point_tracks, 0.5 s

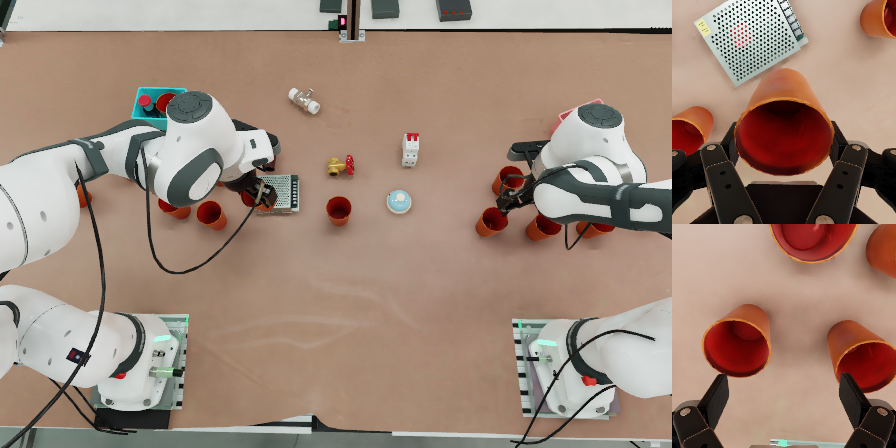R 458 -28 995, 2 43 90, 100 -8 1, 88. L -188 -61 940, 11 33 94, 89 40 -24, 69. Camera 1061, -1 -32 -95
0: (541.8, 187.7, 0.887)
1: (499.0, 214.2, 0.995)
2: (542.2, 210.9, 0.996)
10: (238.6, 175.1, 0.827)
11: (271.7, 205.2, 0.929)
12: (240.0, 190.7, 0.950)

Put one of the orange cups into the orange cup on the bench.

0: (578.9, 190.9, 0.895)
1: (533.0, 219.3, 0.999)
2: (576.3, 216.5, 1.000)
10: (309.8, 174.9, 0.839)
11: (326.6, 202.1, 0.945)
12: (311.2, 190.5, 0.959)
